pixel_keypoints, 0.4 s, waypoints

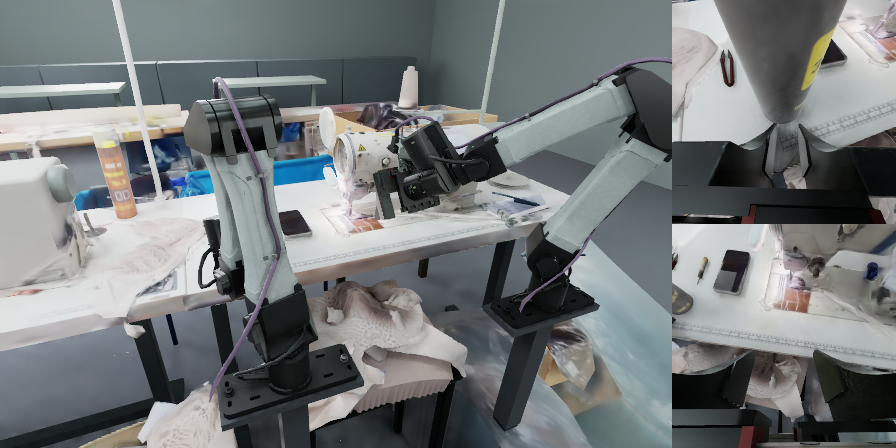R 132 -34 842, -42 8 91, 87 -24 42, 86. L -183 84 838, -1 -18 98, 100 -4 0, 30. Camera 480, 0 -89 -46

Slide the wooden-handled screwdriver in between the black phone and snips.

R592467500538487498577469502 L405574519428546517404548514
